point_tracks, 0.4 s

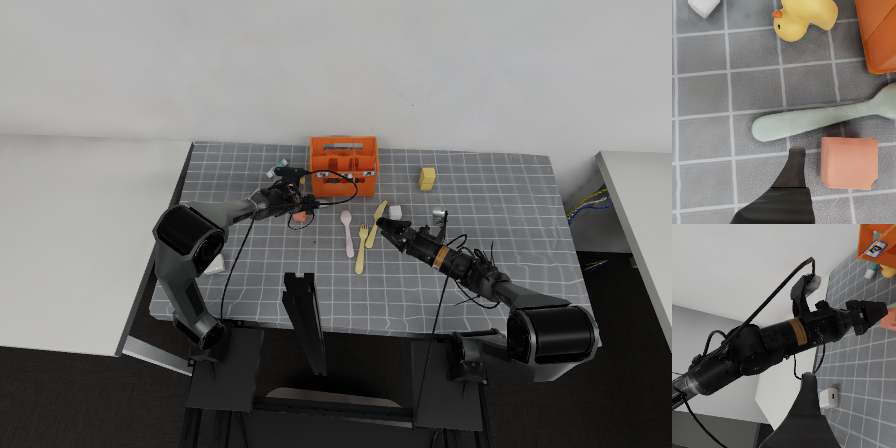R 112 7 826, -82 -44 36, 24 32 92, 60. L -111 -58 1023, 6 0 100, 99 11 -6, 61. Camera 941, 1 -49 -87
0: (433.0, 251.8, 0.782)
1: (383.0, 221.5, 0.789)
2: (386.9, 232.4, 0.862)
10: (288.7, 201.1, 0.904)
11: (311.1, 205.2, 1.021)
12: (283.0, 202.2, 1.026)

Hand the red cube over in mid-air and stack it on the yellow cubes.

0: (433.1, 251.8, 0.783)
1: (383.0, 221.6, 0.790)
2: (387.2, 232.5, 0.864)
10: (290.9, 202.7, 0.910)
11: (314.0, 206.4, 1.026)
12: (285.8, 202.9, 1.033)
